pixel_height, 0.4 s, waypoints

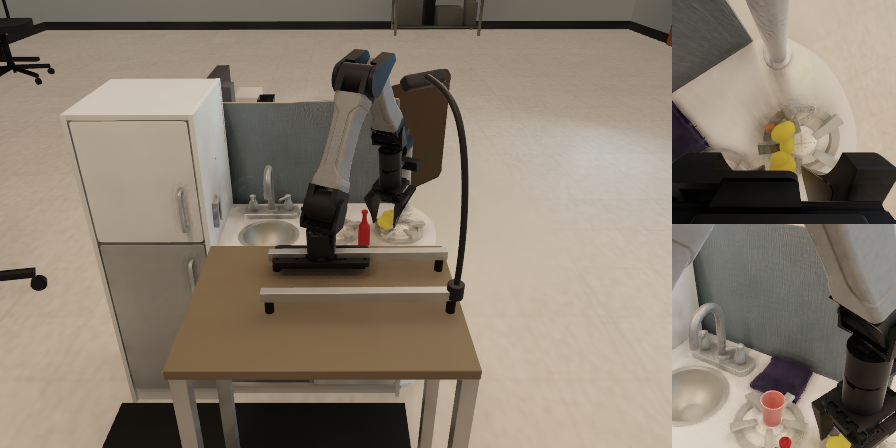R 127 698 1267, 7 99 13, 88 0 -47, 56. Camera 740, 0 49 87, 100 0 0

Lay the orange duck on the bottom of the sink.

R385222037502503499500
